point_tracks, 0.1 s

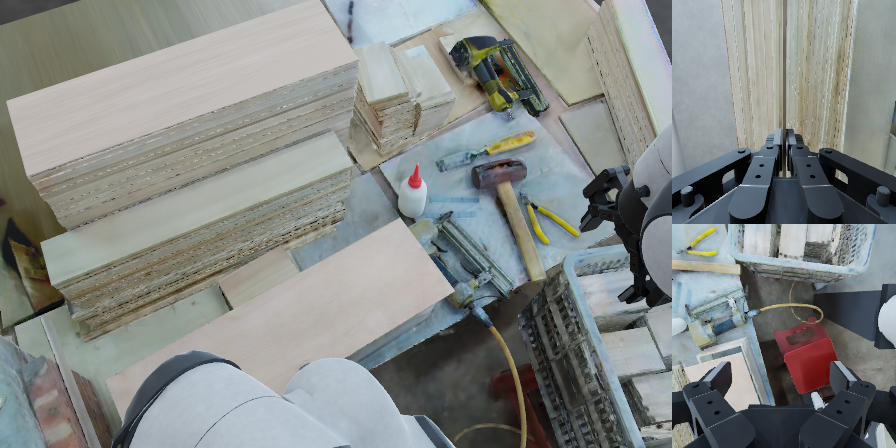R 315 42 644, 0 48 88, 27 84 -46, 85. L -41 243 882, -53 -76 38, -1 45 89, 4. Camera 1097, 0 -47 -88
0: (661.6, 207.1, 0.539)
1: (586.3, 221.9, 0.668)
2: (631.6, 301.1, 0.619)
10: (350.8, 446.2, 0.836)
11: (310.4, 378.7, 0.892)
12: (310.0, 375.6, 0.871)

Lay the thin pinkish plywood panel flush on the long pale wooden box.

10: (351.9, 446.6, 0.857)
11: (311.9, 380.7, 0.911)
12: (311.5, 378.2, 0.893)
